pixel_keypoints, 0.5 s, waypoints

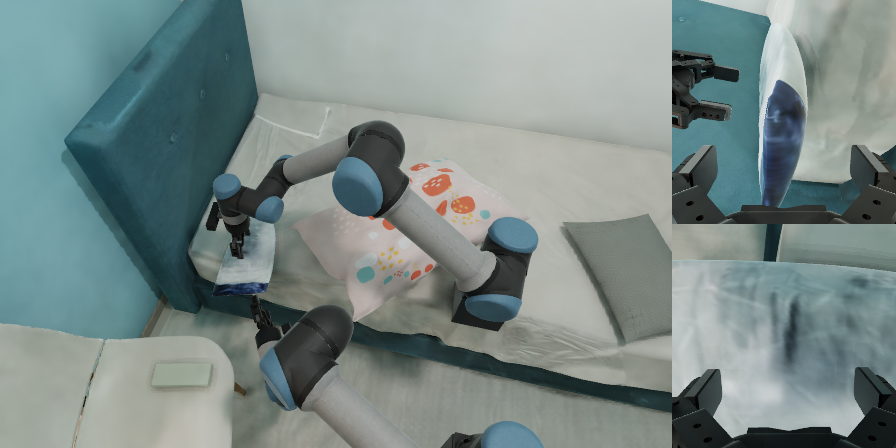R -299 69 1456, 0 61 80, 10 -79 60, 85. L -233 249 1378, -31 -66 68, 25 64 73, 85. Camera 1679, 0 -61 -80

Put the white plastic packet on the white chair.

R404495492407551490414507495 L419667508419631507406606507
